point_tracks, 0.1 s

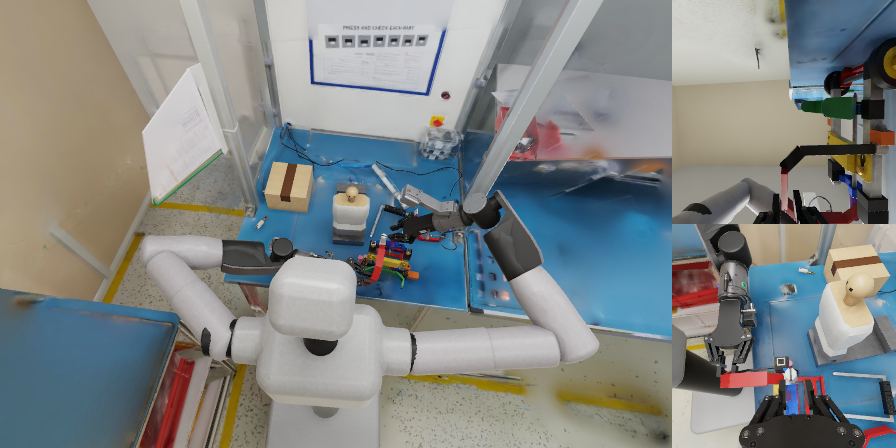R 165 24 1056, -69 22 69, 27 -80 53, 21. L 90 156 1077, 97 25 0, 22 -84 50, 16. Camera 1173, 1 -52 -85
0: (430.7, 222.8, 0.973)
1: (392.6, 238.3, 1.045)
2: (395.4, 226.5, 1.067)
10: (327.0, 267.5, 1.078)
11: (368.2, 272.3, 1.086)
12: (366.0, 283.5, 1.068)

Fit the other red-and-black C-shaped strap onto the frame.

0: (434.0, 221.7, 0.966)
1: (395.4, 237.0, 1.037)
2: (398.1, 225.4, 1.059)
10: (320.9, 265.9, 1.078)
11: (362.4, 269.9, 1.088)
12: (359.7, 282.9, 1.067)
